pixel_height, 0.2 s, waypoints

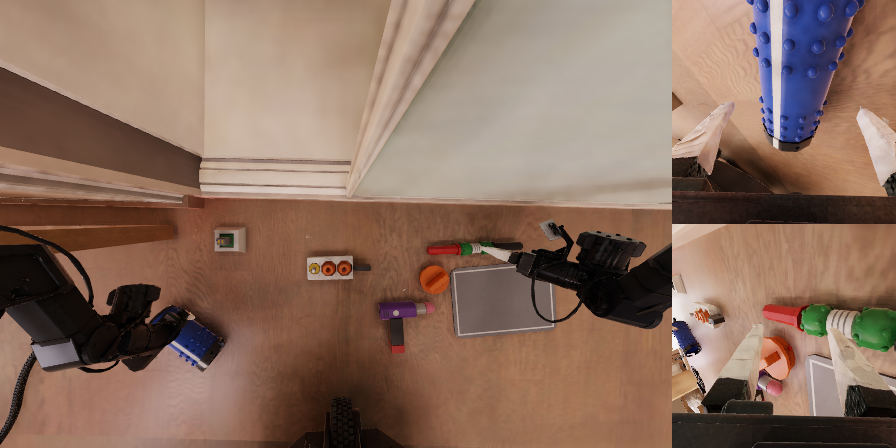R 398 519 -86, -66 71 25, 72 69 -9, 52. L -415 504 -305, -16 86 -48, 51 49 71, 99. Camera 605, 0 100 -3, 100 0 0

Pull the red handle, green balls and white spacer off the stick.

R499250089488515497501 L174337101500500500502
